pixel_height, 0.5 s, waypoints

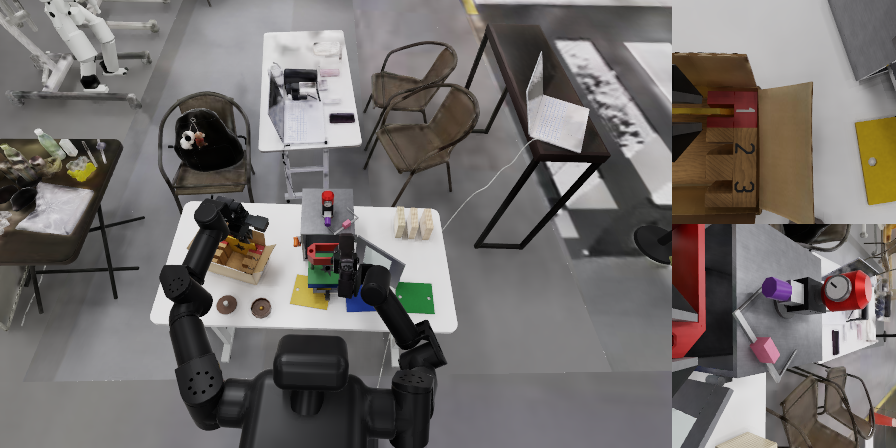R 53 1121 639, -1 55 83, 100 0 2, 27. L -315 1204 731, 11 99 1, -31 5 -95, 15. Camera 1380, 2 83 56, 100 -2 0

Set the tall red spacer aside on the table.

R383227300499504508473 L276259194553499483501
